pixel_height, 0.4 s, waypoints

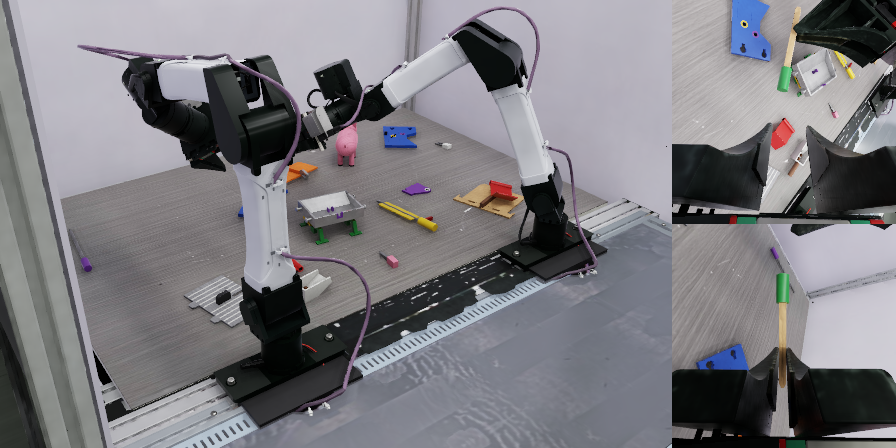R -132 583 1286, -83 27 -49, -45 -84 30, 7. L -192 544 1168, 42 60 68, 86 -51 -9, 38. Camera 745, 0 50 86, 100 0 0

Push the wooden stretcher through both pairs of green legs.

R270147177503494506493 L231151214511508503501
